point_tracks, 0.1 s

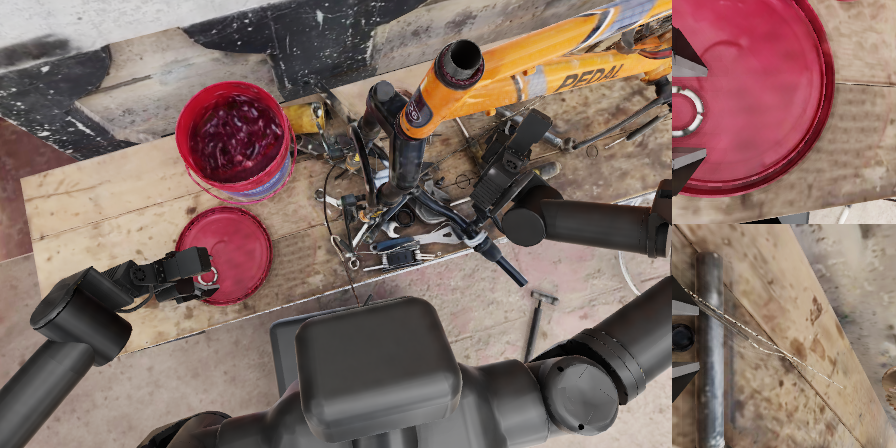R 390 -200 990, 44 -58 68, 84 53 -9, 36. L -263 103 932, 44 2 90, 29 94 -16, 54. Camera 969, 0 -17 -99
0: (503.9, 159.5, 0.908)
1: (502.7, 126.4, 0.993)
2: (525.1, 139.4, 0.988)
10: (162.7, 279.0, 0.825)
11: (212.7, 291.3, 0.926)
12: (204.0, 256.7, 0.938)

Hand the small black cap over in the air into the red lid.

0: (504.2, 158.3, 0.911)
1: (502.9, 125.2, 0.995)
2: (525.1, 138.0, 0.991)
10: (162.7, 279.0, 0.824)
11: (212.8, 291.5, 0.926)
12: (203.9, 256.5, 0.938)
